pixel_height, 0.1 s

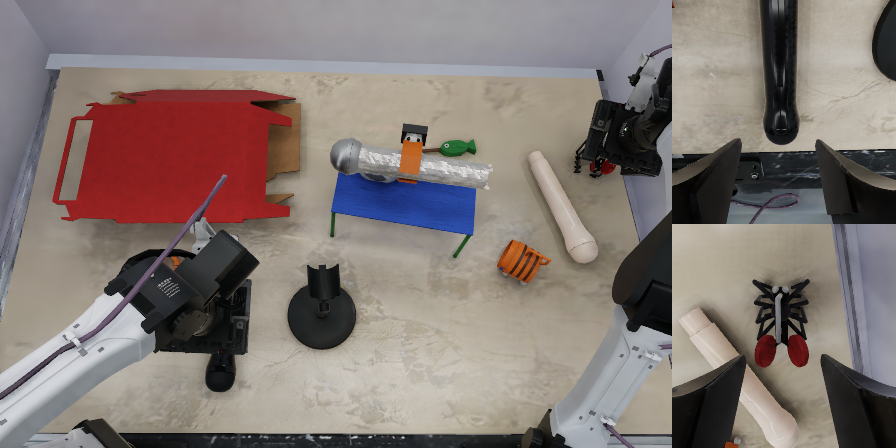R 504 780 481, 13 89 44, 96 -1 -27, 70. L -157 766 154, 0 98 19, 100 0 -4, 65. Camera 862, 3 91 41, 100 -3 0

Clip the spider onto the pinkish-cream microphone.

R602164067501500502501 L213342096500500500501
